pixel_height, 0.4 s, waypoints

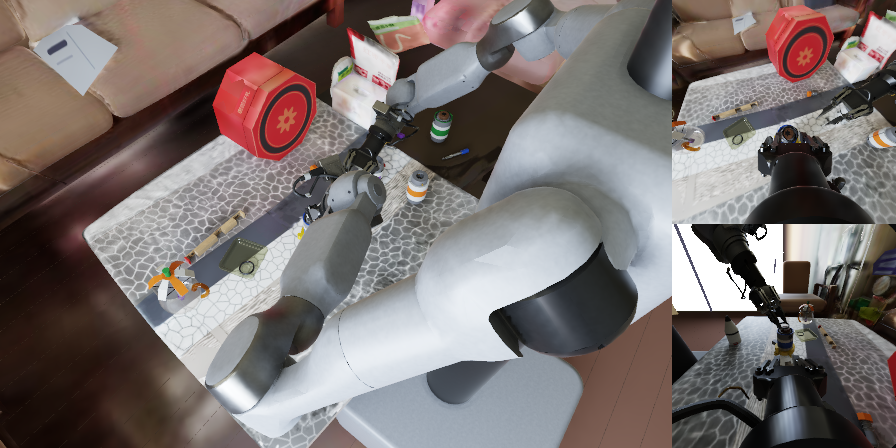R 18 875 719, -55 46 -70, -79 0 62, 27. L -42 838 631, -27 81 52, 88 0 47, 39. Camera 992, 0 82 58, 100 0 0

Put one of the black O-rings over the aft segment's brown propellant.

R342193117500500500499 L315211156500499501461
